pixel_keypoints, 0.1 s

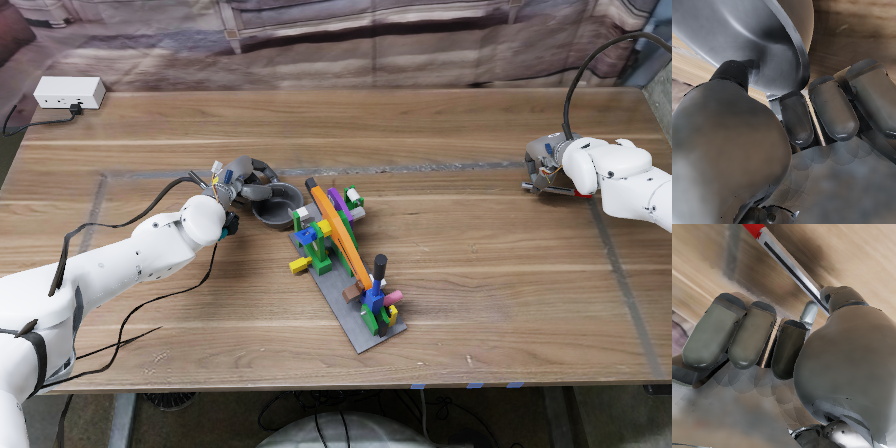R 406 -80 1081, 17 58 80, -21 81 -54, 7, tips -36 -153 231, -37 -171 232, -14 -141 137, 7 -140 130, 21 -146 122. L -113 -75 1082, 66 30 69, -45 -57 68, 5, tips -53 162 214, -54 175 214, -25 149 131, -6 151 126, 10 156 118. Camera 877, 0 -57 -82

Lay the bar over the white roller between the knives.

R704381500696436498696448502t500500500i500500500m500500500r500500500l500500500 L405411498449441496453447500t500500500i500500500
